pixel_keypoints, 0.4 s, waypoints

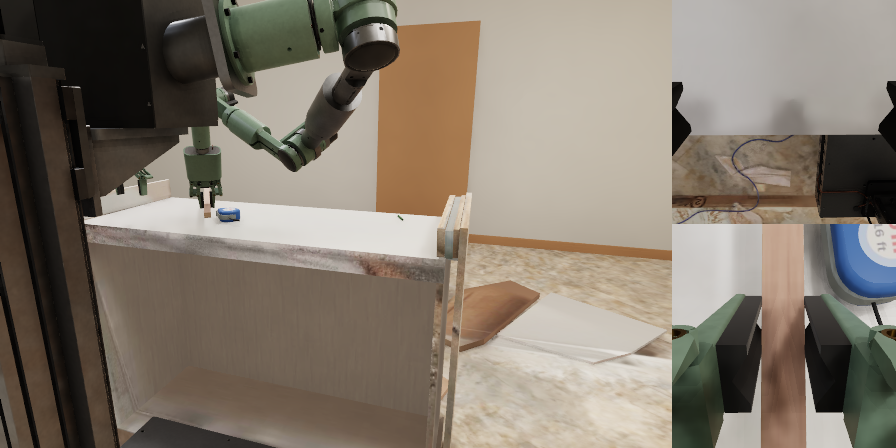R -398 -66 1288, -15 71 69, 96 -7 28, 18. L -652 -91 1334, 3 97 24, 96 5 -29, 75. Camera 335, 0 -97 -25

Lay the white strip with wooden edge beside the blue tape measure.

R369447520370492520376491516 L293401501
